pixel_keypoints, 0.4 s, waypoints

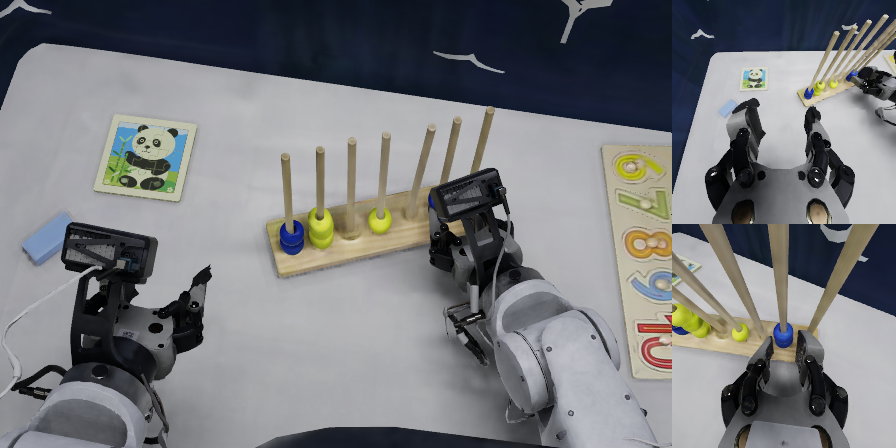R 130 -16 1037, -34 -60 72, 93 -34 15, 32. L -158 46 838, 16 -61 78, 98 17 -8, 58. Camera 988, 0 -40 -92

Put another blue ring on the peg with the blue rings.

R654564505591476506619460504 L288713500370583500294563500
